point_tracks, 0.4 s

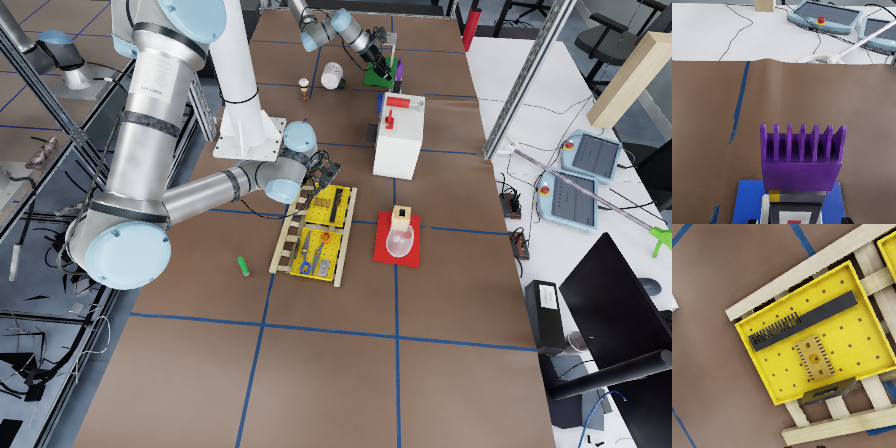R -84 -157 1130, 1 18 98, -58 80 -14, 19. L 232 -654 1506, 70 46 55, -7 81 -59, 59. Camera 1014, 1 -57 -82
0: (307.1, 163.5, 1.012)
1: (314.0, 171.7, 1.133)
2: (307.0, 181.0, 1.127)
10: (371.4, 54.7, 1.440)
11: (389.2, 79.7, 1.482)
12: (388.8, 69.7, 1.529)

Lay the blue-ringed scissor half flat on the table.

0: (298.2, 201.0, 0.979)
1: (303.4, 216.8, 1.093)
2: (299.4, 227.3, 1.074)
10: (370.8, 54.0, 1.438)
11: (388.7, 79.1, 1.482)
12: (388.2, 69.1, 1.528)
